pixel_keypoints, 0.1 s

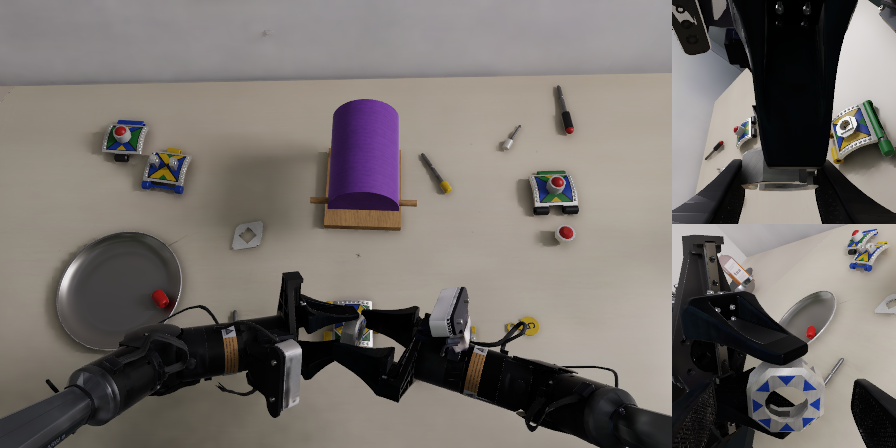R 27 135 682, -91 -21 36, 41 -31 86, 79. L 11 130 683, 93 -7 36, -7 92 37, 40. Camera 872, -3 -43 -90

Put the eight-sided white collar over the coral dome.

R618708500506692502535637497 L412681500508669489510648511
